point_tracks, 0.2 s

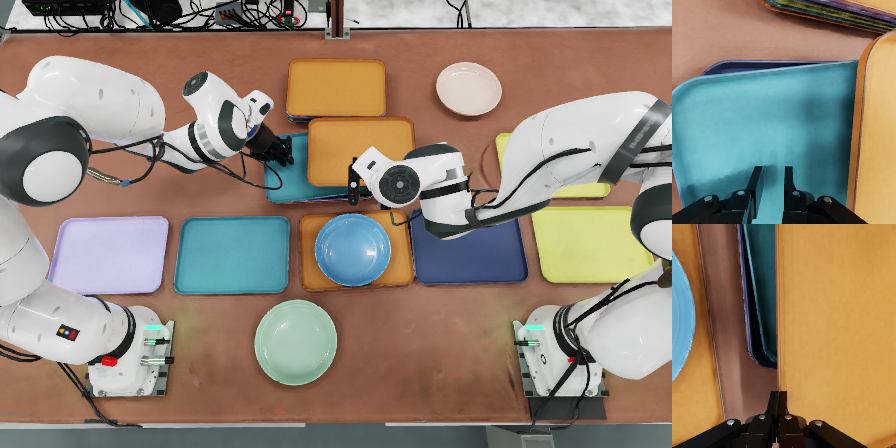R 123 -103 1059, 2 -9 100, -1 -100 -9, 3. L -139 -178 1130, 44 31 84, 90 -17 -41, 21. Camera 1043, -1 -36 -93
0: (387.7, 184.8, 0.940)
1: (382.8, 189.4, 1.060)
2: (382.8, 180.5, 1.058)
10: (260.8, 139.9, 1.029)
11: (292.7, 159.0, 1.122)
12: (280.3, 162.4, 1.139)

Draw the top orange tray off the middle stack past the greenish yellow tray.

0: (417.1, 155.5, 0.958)
1: (408.3, 163.1, 1.079)
2: (408.3, 155.5, 1.077)
10: (261.0, 141.9, 1.037)
11: (292.5, 161.2, 1.130)
12: (279.9, 164.6, 1.146)
